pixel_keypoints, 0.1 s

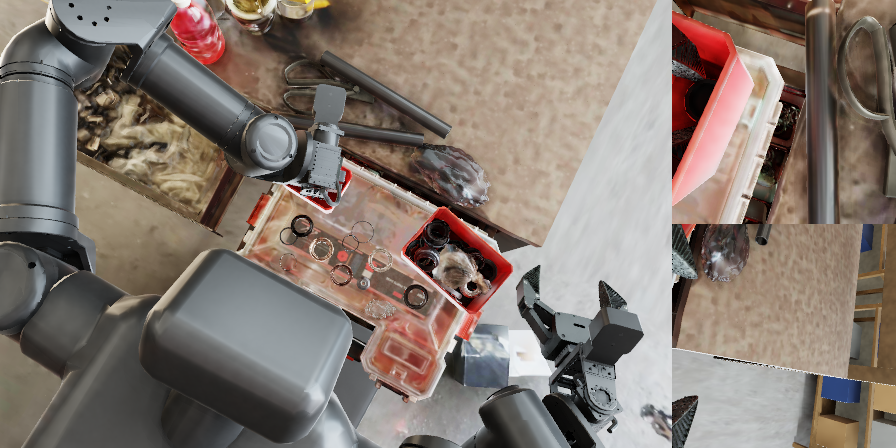R 365 67 878, 21 -70 69, 97 24 -5, 95. L -44 -80 1056, -9 5 100, 98 17 8, 41. Camera 1061, 0 -14 -99

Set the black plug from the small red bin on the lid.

L481419500496437500461428500
